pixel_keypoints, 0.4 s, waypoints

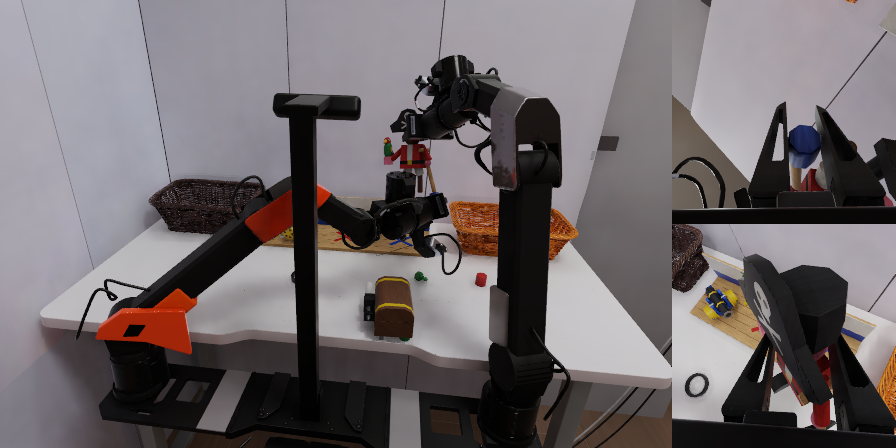R 176 -196 968, -33 12 94, 94 -3 34, 36. L 235 -52 962, 64 -28 71, -70 18 70, 20. Camera 520, 1 -91 -41

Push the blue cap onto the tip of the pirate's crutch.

R607349502574378509582378496 L574478500596457493604454507
